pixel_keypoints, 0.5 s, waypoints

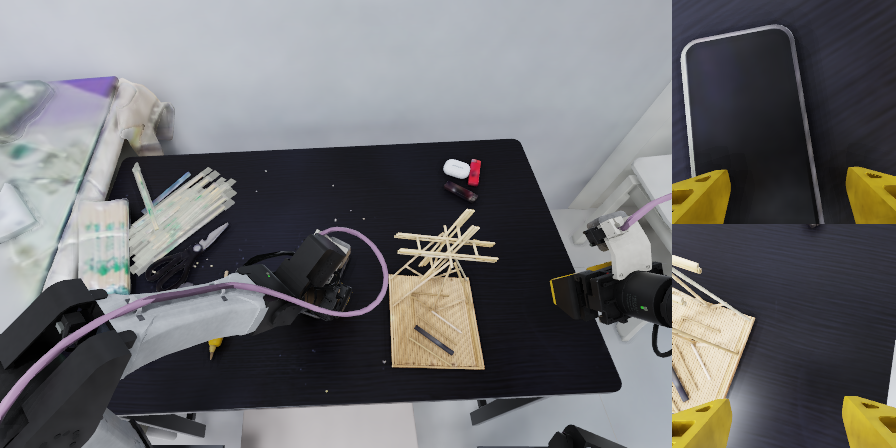R 351 81 553, -20 -6 98, 95 -25 18, 57. L -23 119 731, 26 6 96, 88 40 -26, 60. Camera 712, -3 -55 -83

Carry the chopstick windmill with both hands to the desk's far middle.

R788662636692626587717592588 L472643461517625457491591453
